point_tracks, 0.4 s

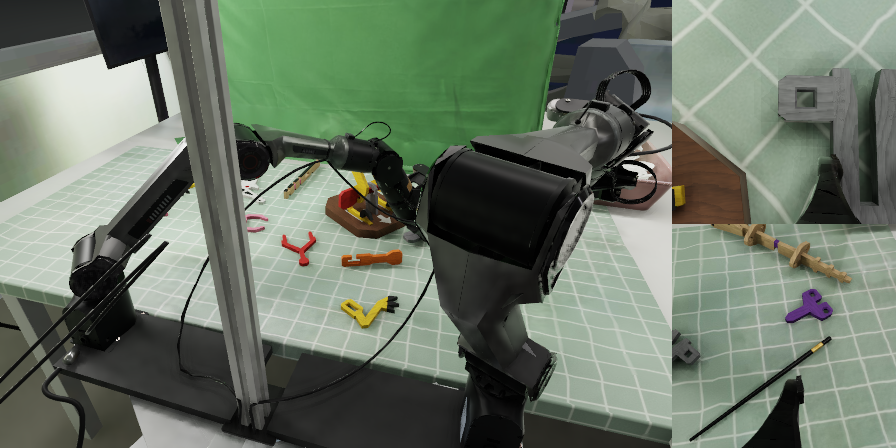R 352 -59 662, 29 19 94, 92 21 -33, 74. L 185 13 927, 48 57 66, 47 47 -75, 32. Camera 531, 0 -84 -54
0: (584.5, 160.0, 0.549)
1: (532.1, 180.2, 0.677)
2: (599.4, 191.0, 0.646)
10: (400.7, 195.8, 0.848)
11: (429.6, 235.9, 0.908)
12: (414.7, 224.4, 0.947)

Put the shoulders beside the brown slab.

0: (584.7, 160.0, 0.549)
1: (532.3, 180.2, 0.677)
2: (599.6, 191.0, 0.646)
10: (399.8, 201.6, 0.853)
11: (423.0, 238.0, 0.925)
12: (417.3, 233.4, 0.940)
